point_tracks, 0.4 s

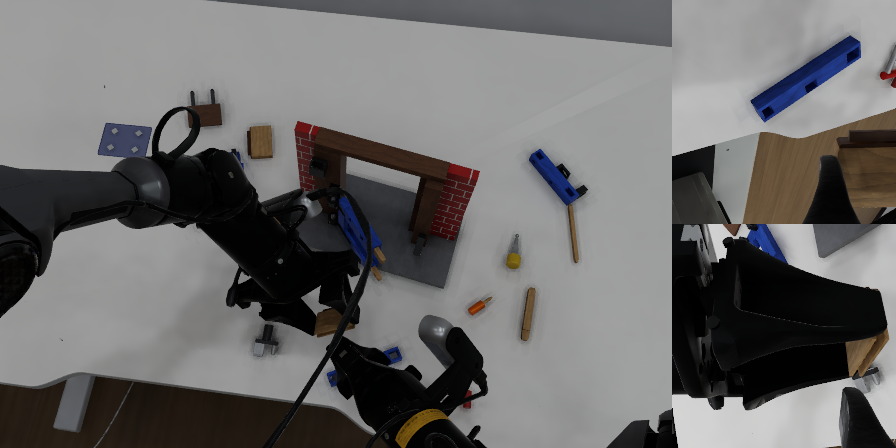R 14 137 755, -47 -39 79, 51 61 61, 23. L -6 99 793, 51 61 60, 85 -29 -44, 47. Camera 886, 0 -40 -92
0: (414.1, 426.7, 0.661)
1: (338.7, 345.5, 0.742)
2: (359.4, 366.7, 0.769)
10: (267.3, 250.2, 0.721)
11: (356.7, 308.0, 0.779)
12: (304.6, 322.2, 0.808)

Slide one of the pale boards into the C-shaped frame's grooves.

0: (414.0, 426.8, 0.661)
1: (338.8, 345.7, 0.743)
2: (359.2, 366.5, 0.768)
10: (267.7, 249.9, 0.719)
11: (353.0, 309.5, 0.779)
12: (309.8, 321.4, 0.803)
